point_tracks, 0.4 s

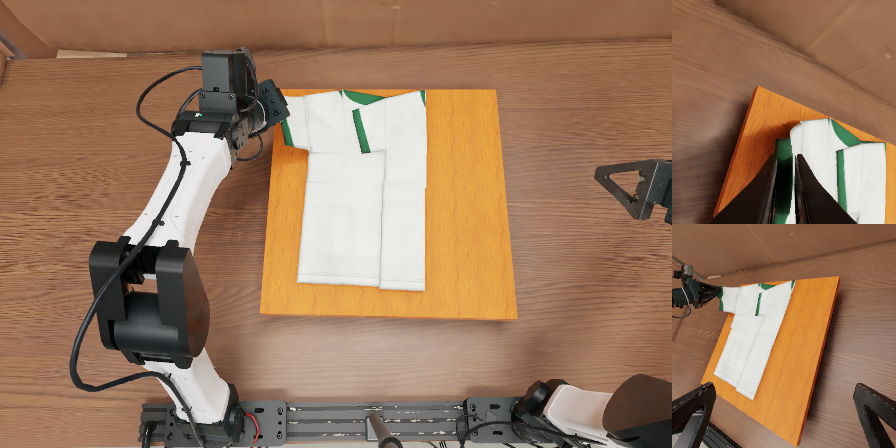R 359 -61 591, -52 -33 79, 85 -10 51, 97. L -106 -209 841, 29 -37 88, 84 -35 -42, 11. Camera 888, -4 -33 -94
0: (744.3, 203.4, 0.496)
1: (601.1, 176.9, 0.561)
2: (652.7, 172.6, 0.621)
10: (243.6, 116.4, 0.735)
11: (282.2, 100.1, 0.834)
12: (268.1, 108.2, 0.848)

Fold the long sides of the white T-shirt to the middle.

0: (744.3, 203.5, 0.496)
1: (600.9, 177.2, 0.561)
2: (653.1, 172.8, 0.622)
10: (277.7, 84.1, 0.695)
11: (306.1, 87.1, 0.808)
12: (295.0, 90.0, 0.812)
